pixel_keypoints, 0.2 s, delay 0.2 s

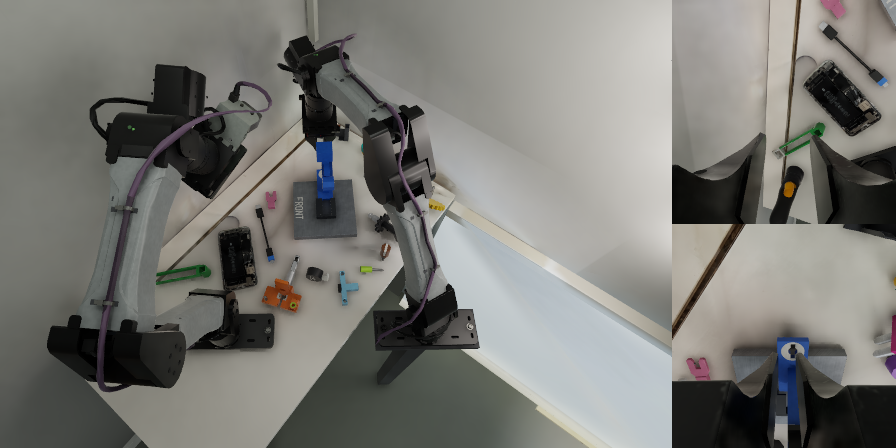R -38 -189 943, -4 21 98, 100 -3 4, 14. L -226 -81 711, 3 -4 100, 79 62 0, 36. Camera 837, 1 -47 -88

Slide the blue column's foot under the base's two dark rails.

R486354535481395528492394527 L345423500384445500362418500
